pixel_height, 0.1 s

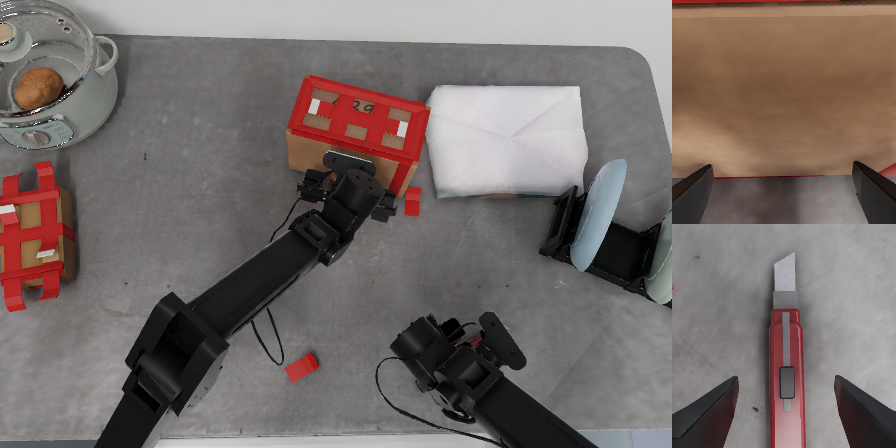R 250 810 52, 41 88 24, 52 -1 -86, 56. L 73 834 361, 20 67 71, 96 0 -27, 81. Camera 880, 5 95 32, 100 -5 0

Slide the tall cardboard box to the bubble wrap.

R472358072501500496501 L350178042501498501501
